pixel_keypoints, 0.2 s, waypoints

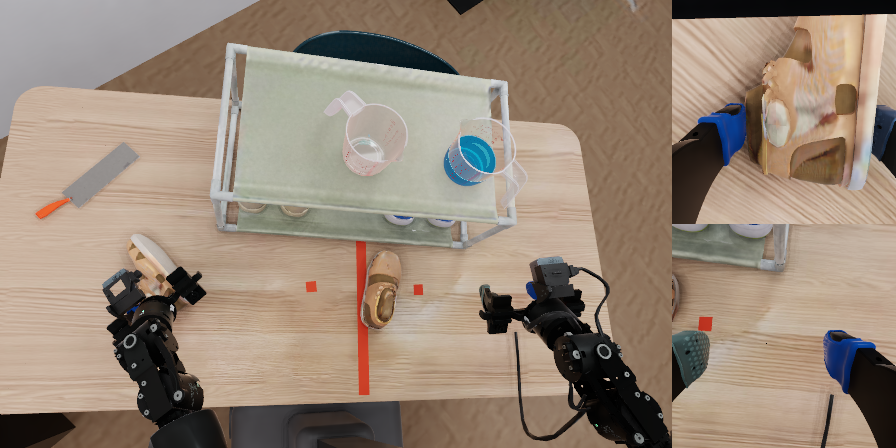R 283 108 766, -19 -31 93, 98 -4 19, 77. L -296 118 794, -28 -21 94, 76 -64 8, 76. Camera 864, 17 -27 -95

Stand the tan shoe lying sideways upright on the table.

R717655500643602500699596501 L318645489337587488311620492
